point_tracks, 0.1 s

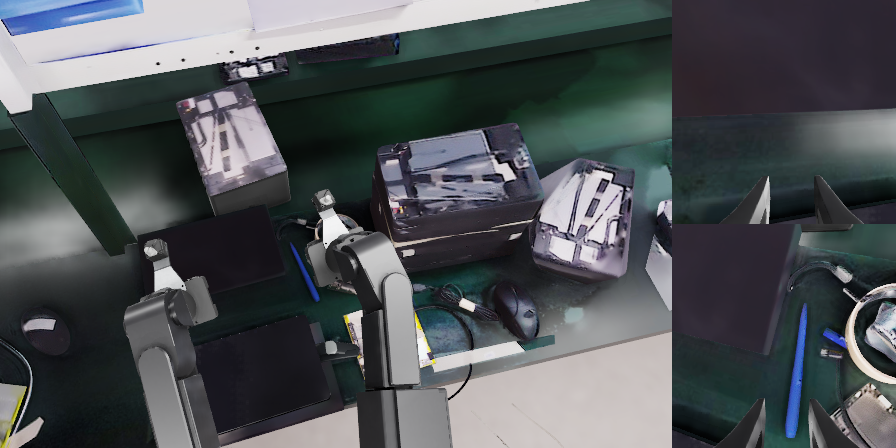R -32 52 986, -46 3 89, 83 -33 44, 22. L -225 119 948, 9 -5 99, 94 -33 -10, 23. Base. Camera 992, 0 -50 -87
0: (351.0, 256.6, 0.879)
1: (306.0, 259.6, 0.976)
2: (327.4, 250.6, 0.995)
10: (169.9, 312.3, 0.828)
11: (209.6, 293.1, 0.946)
12: (185.5, 301.6, 0.950)
base: (0.000, 0.000, 0.000)

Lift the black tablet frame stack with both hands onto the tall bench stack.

0: (351.0, 256.6, 0.879)
1: (305.7, 259.7, 0.976)
2: (327.6, 250.5, 0.995)
10: (169.9, 312.3, 0.828)
11: (209.9, 293.0, 0.946)
12: (185.0, 301.8, 0.950)
base: (0.010, 0.000, 0.000)
